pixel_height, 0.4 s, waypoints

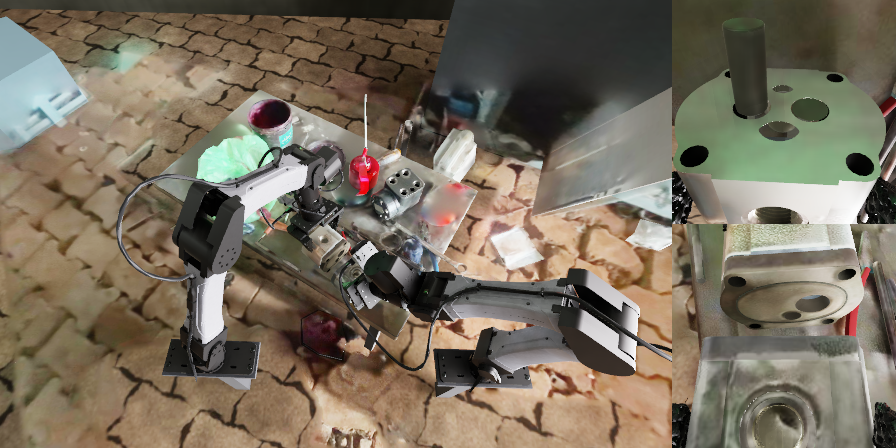R 58 800 355, -48 69 53, 74 0 67, 87. L -31 798 459, 18 97 -18, 70 0 72, 85. Camera 876, 1 85 53, 100 -1 0

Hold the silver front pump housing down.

R363280076501499500459 L319238069499500504458
